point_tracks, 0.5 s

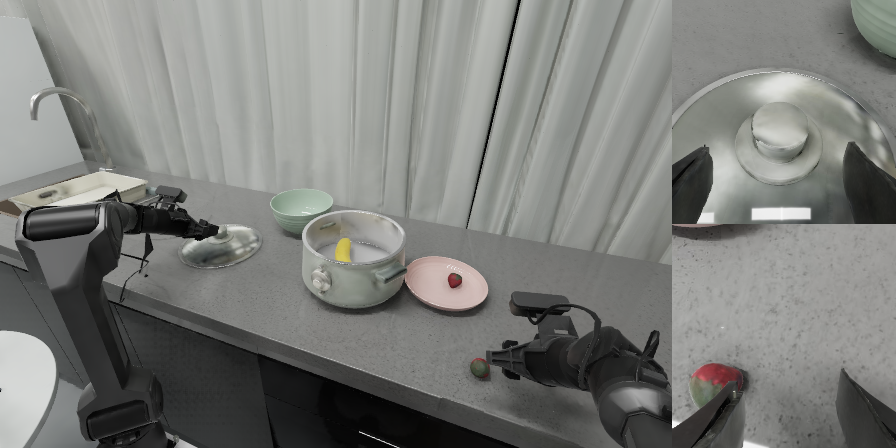R 302 222 528, 8 37 93, 99 7 -11, 47. L -354 9 857, 33 9 94, 91 22 -35, 72. Camera 517, 0 -87 -49
0: (563.4, 362.0, 0.416)
1: (499.5, 357.7, 0.531)
2: (542.9, 362.4, 0.524)
10: (164.8, 223.1, 0.745)
11: (216.0, 231.3, 0.841)
12: (189.3, 223.6, 0.873)

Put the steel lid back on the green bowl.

0: (546.4, 368.5, 0.406)
1: (479.8, 364.7, 0.518)
2: (522.6, 364.9, 0.518)
10: (174.2, 225.8, 0.786)
11: (223.3, 234.7, 0.876)
12: (199.4, 226.1, 0.914)
